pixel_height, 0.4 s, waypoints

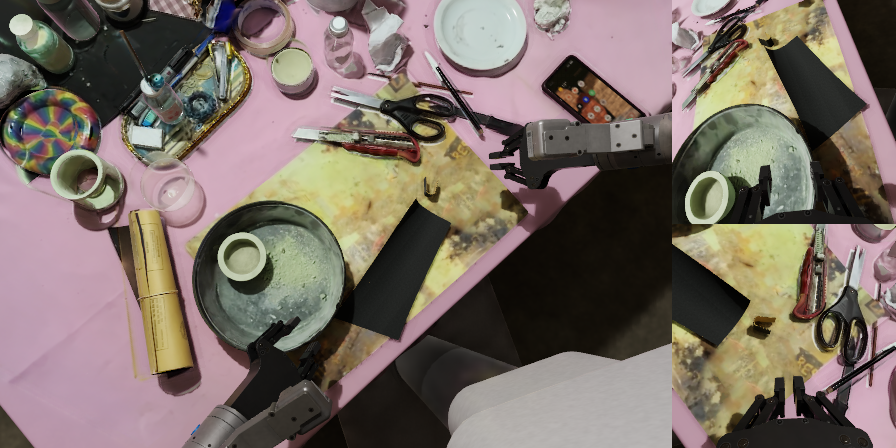R 240 681 200, -66 75 9, -8 -19 98, 9. L -39 659 -47, 48 62 62, 60 29 -75, 37. Camera 771, 1 99 16, 100 -1 0

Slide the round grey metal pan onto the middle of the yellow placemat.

R490171082500493497499 L311341101500500499499
